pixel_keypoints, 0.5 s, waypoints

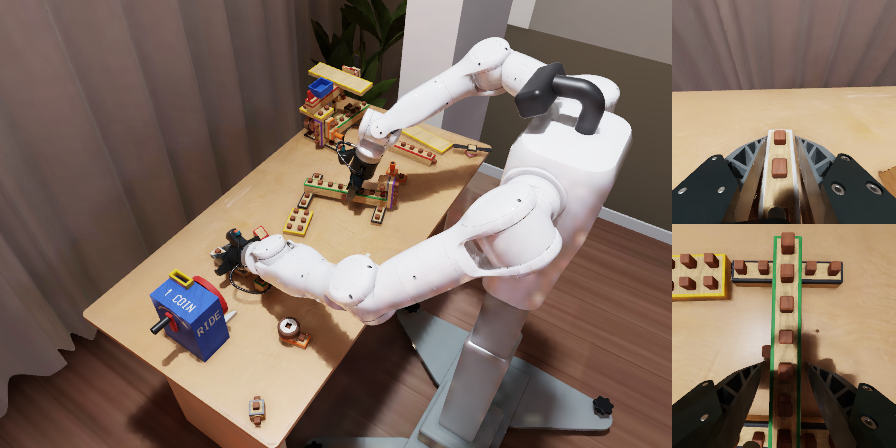R 48 -92 1501, -25 63 74, 27 -68 68, 48. L -313 80 1360, -70 -2 71, 60 -57 57, 31. Camera 1036, 0 -70 -71

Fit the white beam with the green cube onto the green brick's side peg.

R528411500513466498519442502 L410545496388537490382544503
